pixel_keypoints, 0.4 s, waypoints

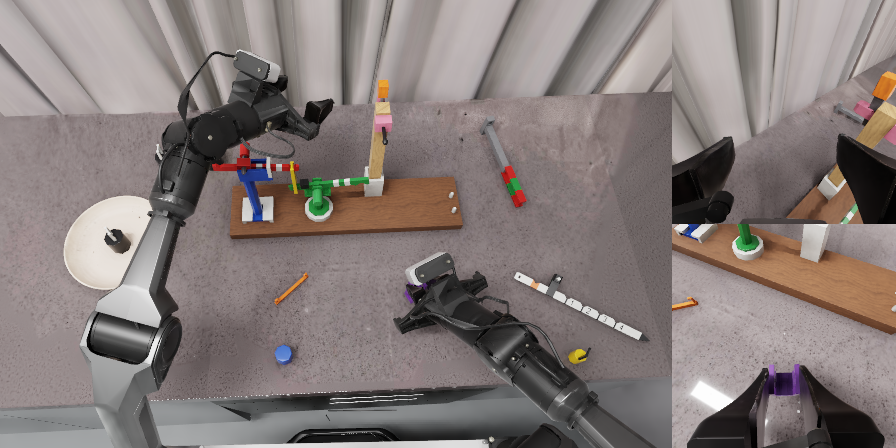R 140 105 804, -34 -22 91, 87 -44 21, 23. L -52 -204 768, 58 -44 69, 79 52 -33, 89. Camera 852, 0 -45 -89

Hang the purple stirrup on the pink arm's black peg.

R623633498578594501587586495 L416344499495335498442290501
